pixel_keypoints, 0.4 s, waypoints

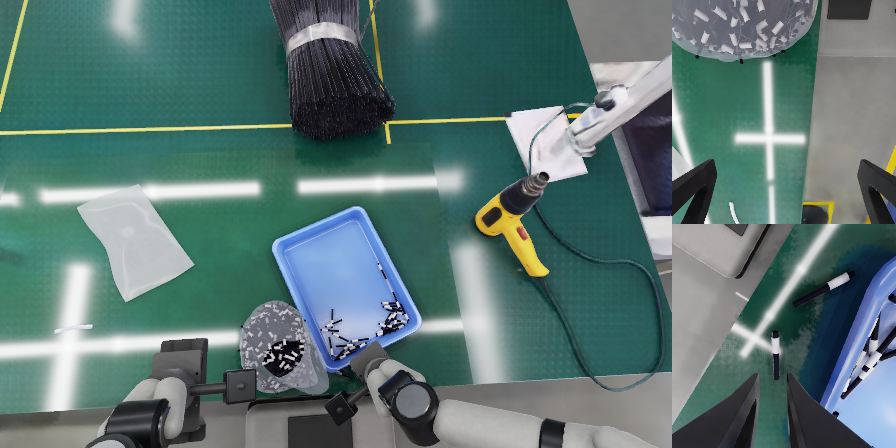R 75 295 761, -4 32 95, -60 -76 23, 17. L -221 254 601, -4 31 95, 7 95 -31, 89. Camera 852, 3 -32 -95

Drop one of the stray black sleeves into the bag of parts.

R543725546542734538529707540
